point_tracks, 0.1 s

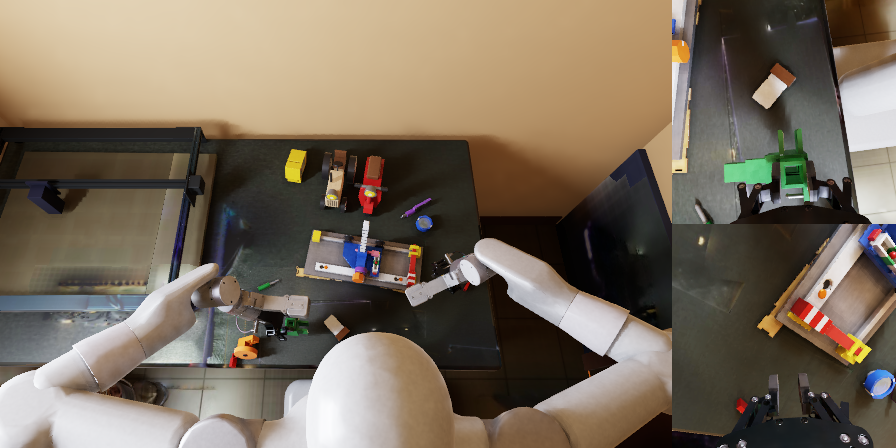R 268 142 1146, -15 25 96, -49 -86 15, 18. L -116 241 1075, 50 40 77, -7 90 -43, 23. Camera 1191, 0 -42 -91
0: (458.3, 272.2, 1.032)
1: (442.9, 285.4, 1.144)
2: (435.1, 272.4, 1.149)
10: (257.2, 310.2, 0.983)
11: (287.4, 331.6, 1.066)
12: (289.5, 314.0, 1.085)

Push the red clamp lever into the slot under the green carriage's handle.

0: (463.7, 281.0, 1.025)
1: (452.6, 291.0, 1.140)
2: (443.5, 279.0, 1.145)
10: (257.2, 310.3, 0.983)
11: (288.0, 326.9, 1.071)
12: (289.0, 318.7, 1.080)
